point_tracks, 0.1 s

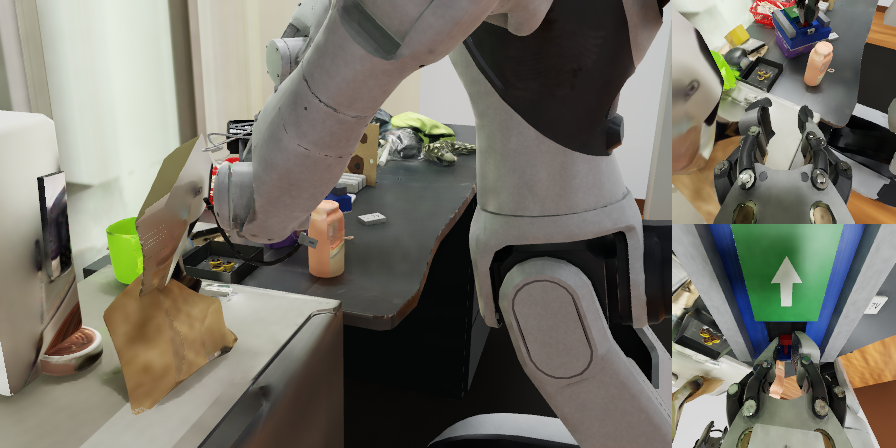R -66 -72 1440, 1 94 35, 87 -18 45, 15. L -99 -9 1059, -8 8 99, 100 -4 9, 34. Camera 543, -1 -94 -35
0: (300.4, 126.3, 1.398)
1: (293.7, 188.4, 1.432)
2: (309.9, 185.6, 1.448)
10: (265.6, 209.6, 0.940)
11: (285.3, 217.3, 1.062)
12: (247.6, 218.6, 1.057)

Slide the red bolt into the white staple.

0: (301.4, 127.3, 1.395)
1: (296.0, 189.3, 1.430)
2: (309.5, 187.0, 1.443)
10: (265.6, 209.5, 0.940)
11: (285.1, 217.2, 1.062)
12: (247.6, 218.5, 1.057)
